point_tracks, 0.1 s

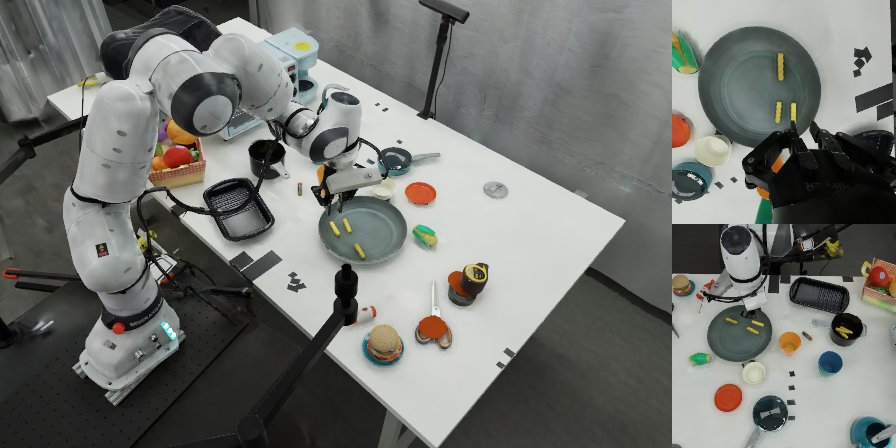R -6 -41 1416, -8 72 69, -92 22 -34, 30. Camera 1110, 0 -68 -74
0: (337.4, 174.7, 1.333)
1: (342.1, 207.1, 1.424)
2: (325.3, 210.9, 1.407)

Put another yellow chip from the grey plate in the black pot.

0: (343.4, 185.7, 1.358)
1: (345.6, 216.7, 1.451)
2: (329.4, 220.3, 1.432)
